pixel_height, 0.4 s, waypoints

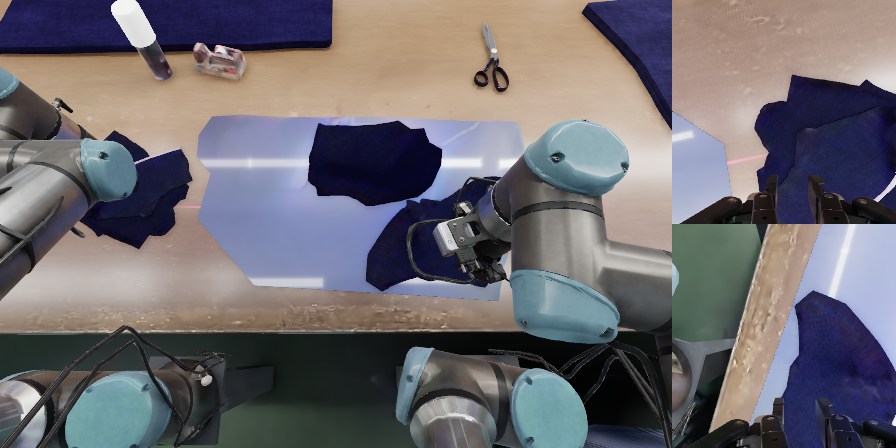R 221 561 168, 0 100 0, -29 0 96, 30. L -442 614 342, 2 99 10, -97 -1 23, 29. Camera 756, 0 93 38, 100 0 0

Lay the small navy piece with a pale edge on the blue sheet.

R568224308500500500499 L146201040488507502501
